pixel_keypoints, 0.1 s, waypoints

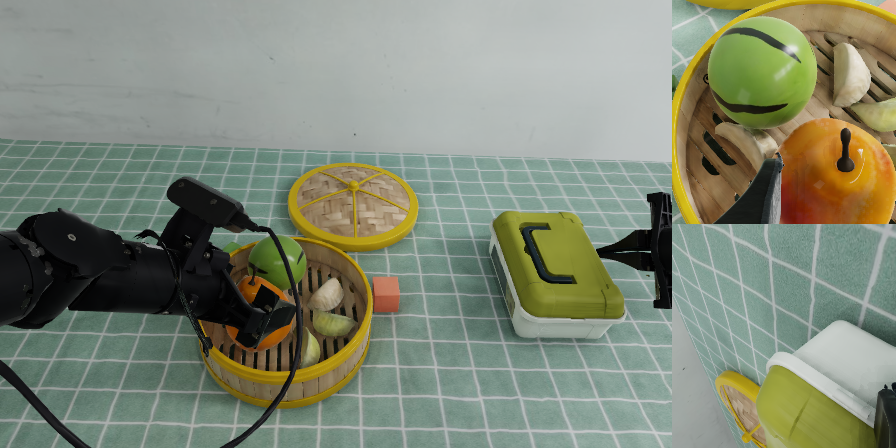R 375 41 669, -50 11 86, -3 99 -14, 0. L -90 72 519, 49 20 85, 76 37 -53, 94. Camera 530, 2 -74 -67

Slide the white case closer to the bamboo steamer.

R855537505760534504761556504 L324552463452611474380546470
